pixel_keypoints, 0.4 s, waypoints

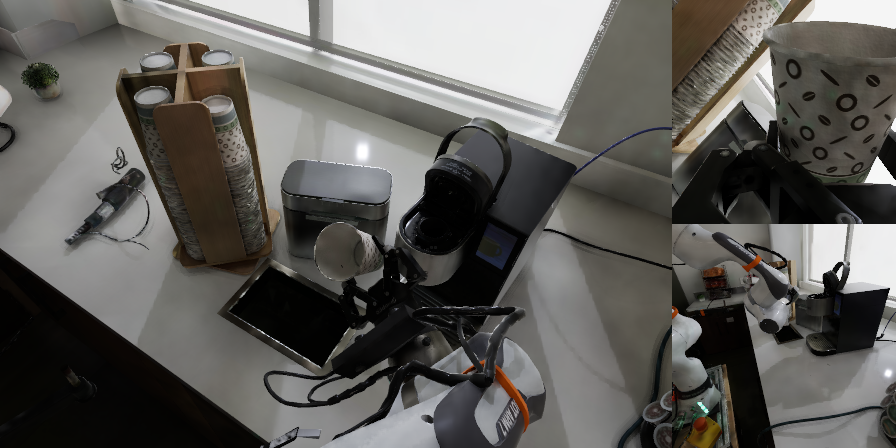R 38 48 697, -43 -74 52, 70 -64 -33, 71. Camera 866, 0 -66 -75

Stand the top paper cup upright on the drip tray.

R592725530541639533593609561
